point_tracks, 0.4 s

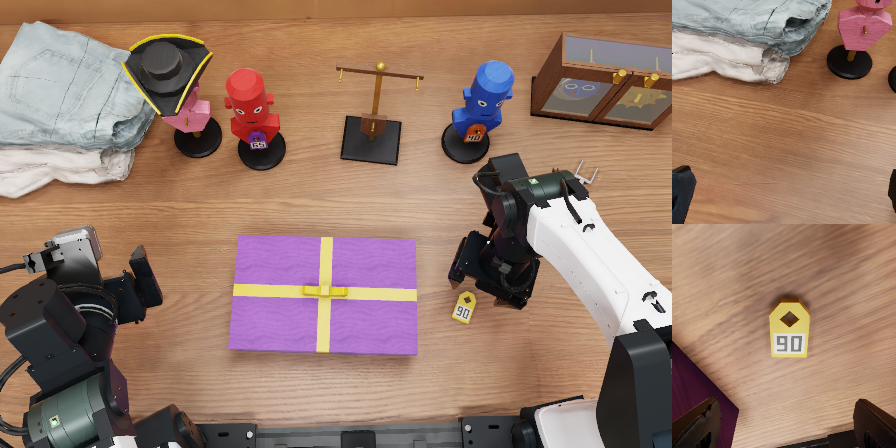R 208 98 831, -12 52 85, 91 40 -12, 61. L -294 48 722, -18 -56 81, 97 -21 6, 91. Camera 899, 0 -33 -94
0: (508.5, 252.2, 0.729)
1: (451.9, 279.4, 0.836)
2: (503.9, 302.6, 0.826)
10: (88.6, 329.1, 0.625)
11: (148.7, 252.4, 0.725)
12: (61.3, 271.4, 0.718)

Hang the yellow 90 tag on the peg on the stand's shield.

0: (501.8, 261.6, 0.749)
1: (447.1, 289.0, 0.854)
2: (498.6, 312.0, 0.843)
10: (88.8, 329.2, 0.625)
11: (148.8, 252.5, 0.725)
12: (61.4, 271.4, 0.718)
